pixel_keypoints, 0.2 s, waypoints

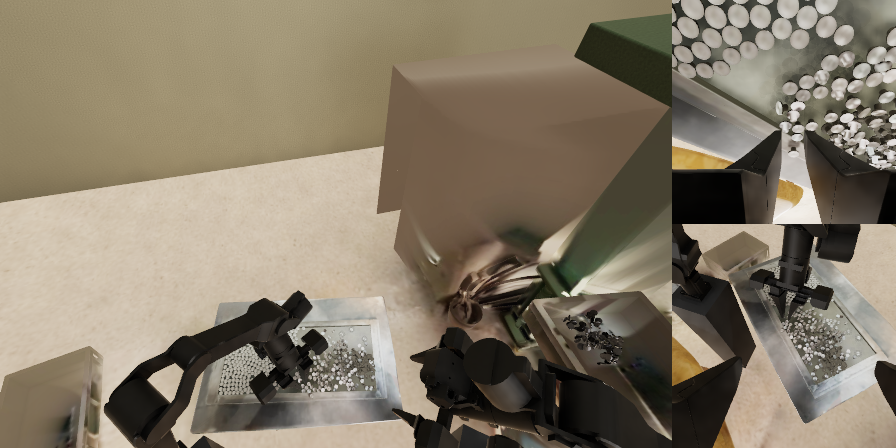R 119 262 530, -67 21 72, 44 -66 60, 86. L -84 376 771, 28 82 50, 74 -52 43, 14. Camera 847, -2 -67 -74

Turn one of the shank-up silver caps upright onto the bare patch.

R645759500 L448690502471730501461743505
